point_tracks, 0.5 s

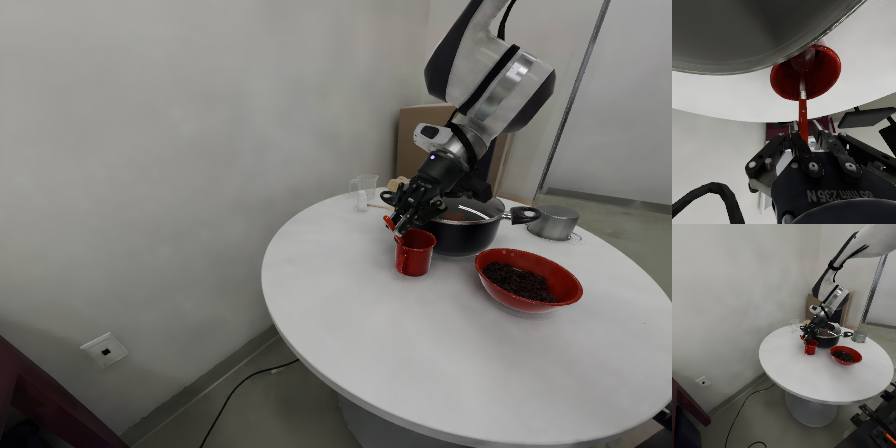R 124 6 482, -59 79 17, 32 42 -85, 28. Camera 370, -7 -88 -47
0: (433.1, 179.5, 0.461)
1: (389.3, 222.0, 0.503)
2: (401.6, 232.0, 0.462)

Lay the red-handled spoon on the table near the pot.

0: (433.7, 176.9, 0.462)
1: (392.8, 221.9, 0.491)
2: (398.0, 226.0, 0.474)
